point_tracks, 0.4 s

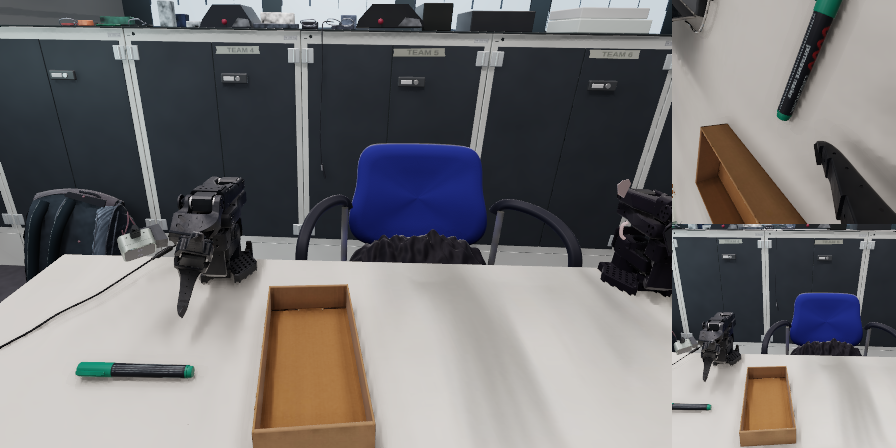R -198 105 547, -4 90 -44, -35 40 85, 113. Camera 387, 1 -91 -41
0: (200.1, 221.9, 0.600)
1: (185.9, 291.1, 0.491)
2: (181.5, 315.6, 0.604)

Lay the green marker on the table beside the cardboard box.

0: (188.4, 219.4, 0.569)
1: (171.8, 306.5, 0.486)
2: (176.9, 312.2, 0.585)
